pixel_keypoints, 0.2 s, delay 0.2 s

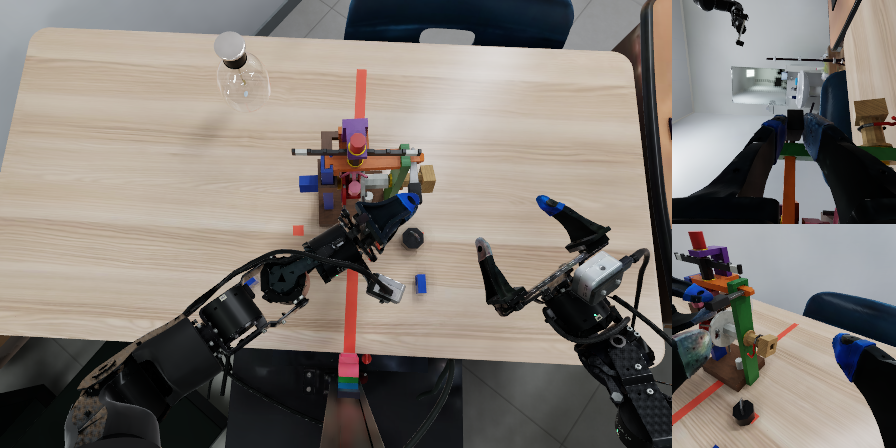R 223 -4 546, -54 -82 18, 84 -53 13, 92. L 102 -29 567, 85 -53 9, 3 22 97, 12. Camera 762, 0 -22 -98

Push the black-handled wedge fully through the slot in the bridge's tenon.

R735616500639532499710461501 L500527502576459492579452513
